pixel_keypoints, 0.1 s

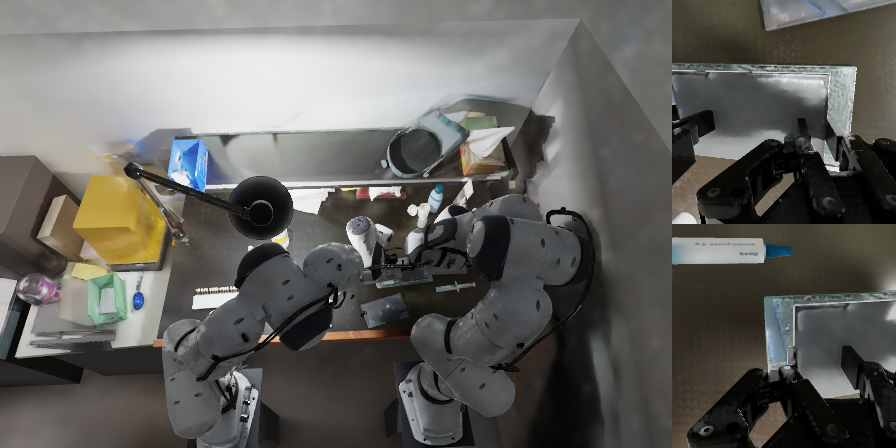R 293 150 1356, -16 53 83, -98 3 -21, 44. L 164 166 1352, 29 48 83, -95 26 18, 21. Camera 1259, 0 -53 -85

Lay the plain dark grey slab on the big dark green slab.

R593540502587563501573565502 L541549499544571498553568499
